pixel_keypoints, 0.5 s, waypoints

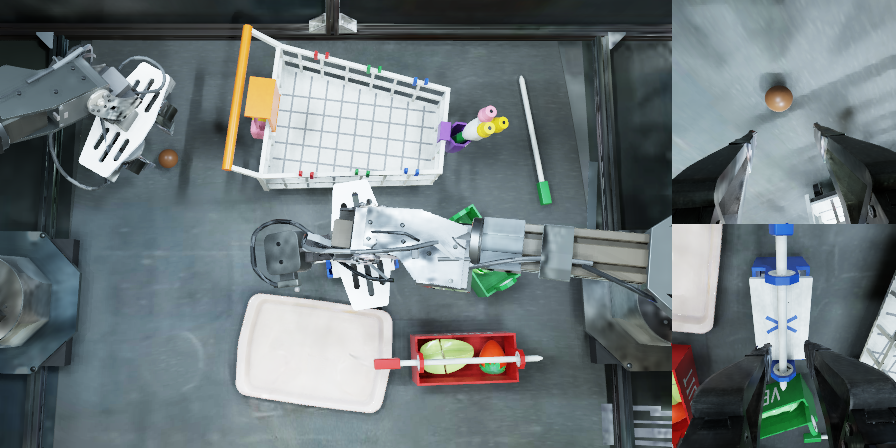R 35 35 757, -1 13 99, -14 -98 13, 23. L -255 -111 798, 0 13 99, 49 -86 12, 44. Camera 862, 1 -14 -99

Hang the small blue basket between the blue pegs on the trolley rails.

R532526500528561500523518500 L295352528337359524312419524
